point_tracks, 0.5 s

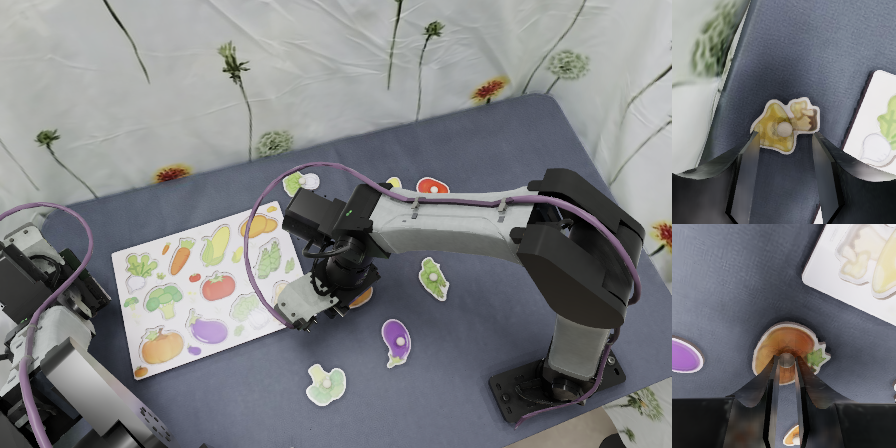R 20 108 832, -20 59 78, -70 -65 31, 13. L -409 122 814, -40 -14 91, 79 -56 26, 43. Camera 822, 0 -43 -90
0: (366.0, 249.7, 0.738)
1: (355.4, 297.7, 0.826)
2: (341.1, 283.8, 0.837)
10: (73.2, 324.5, 0.705)
11: (96.4, 288.9, 0.822)
12: (59.6, 312.7, 0.806)

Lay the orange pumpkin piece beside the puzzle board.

0: (364.9, 248.7, 0.741)
1: (351.2, 293.5, 0.832)
2: (342.6, 285.0, 0.838)
10: (74.3, 323.4, 0.717)
11: (98.9, 290.3, 0.836)
12: (62.6, 313.9, 0.819)
